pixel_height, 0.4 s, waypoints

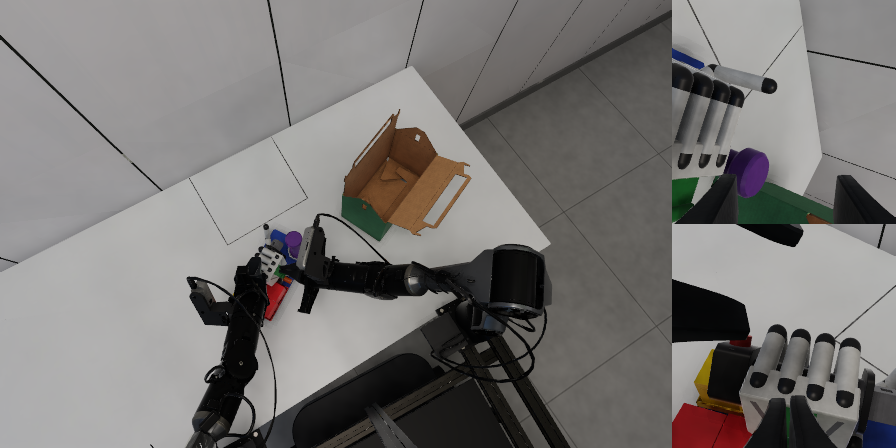R -111 869 182, -88 45 18, 20 0 98, 0. L -163 827 172, 2 51 86, -6 -86 51, 40. Camera 1038, 0 95 31, 100 0 0

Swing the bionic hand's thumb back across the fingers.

R285270169499500499500 L259258221498531529492
